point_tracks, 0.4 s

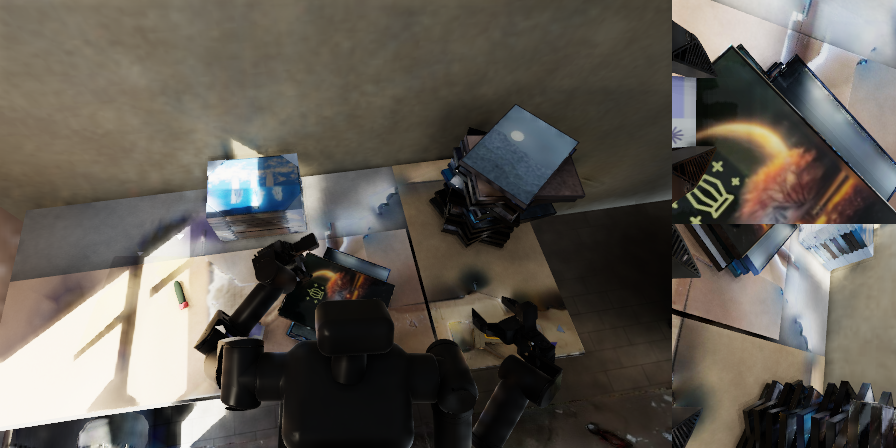R 472 250 1265, -30 -40 86, 94 -30 19, 103. L -110 163 1460, 34 30 89, 36 83 -42, 63. Camera 1538, 1 -46 -89
0: (509.8, 325.9, 1.161)
1: (467.3, 309.0, 1.253)
2: (500.7, 296.1, 1.277)
10: (291.9, 261.3, 1.353)
11: (310.0, 278.4, 1.443)
12: (302.5, 258.6, 1.478)

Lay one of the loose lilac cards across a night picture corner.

10: (296.3, 255.8, 1.364)
11: (313.7, 272.3, 1.455)
12: (306.5, 254.0, 1.487)
